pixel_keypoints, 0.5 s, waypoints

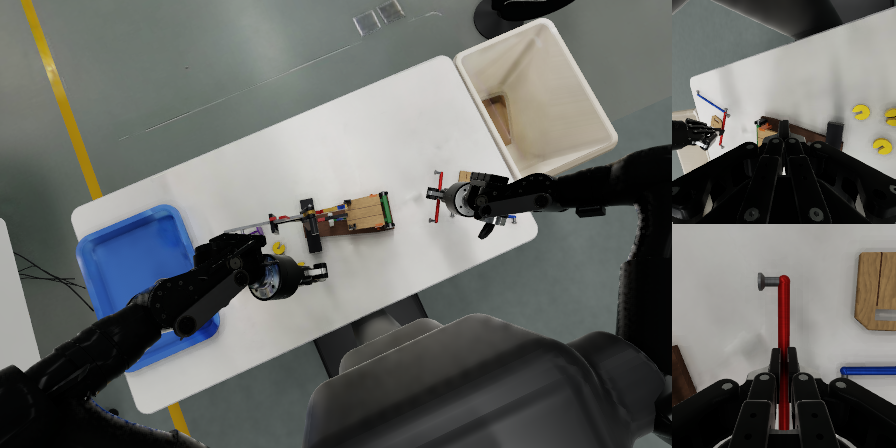R 272 -76 870, -7 -16 99, 98 16 10, 8. L -31 106 680, 51 12 85, -84 25 47, 0. Camera 926, 0 -12 -99

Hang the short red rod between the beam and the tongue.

R633473367596480381603485384 L447579501481579500489576500
